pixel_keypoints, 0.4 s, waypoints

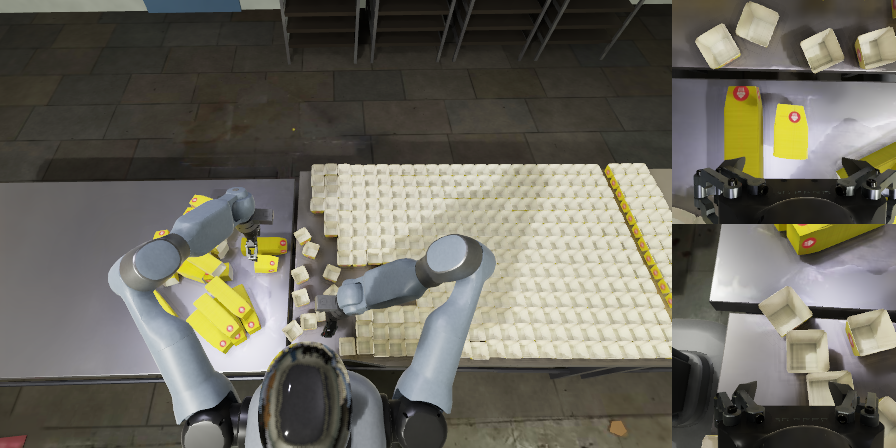R -51 350 1233, -34 49 80, -7 -87 49, 78. L -285 91 1282, 0 50 87, 3 87 -50, 103. Camera 1328, 0 -50 -87

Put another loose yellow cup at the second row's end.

R490626509480658511479622506 L416514500421562498424513502
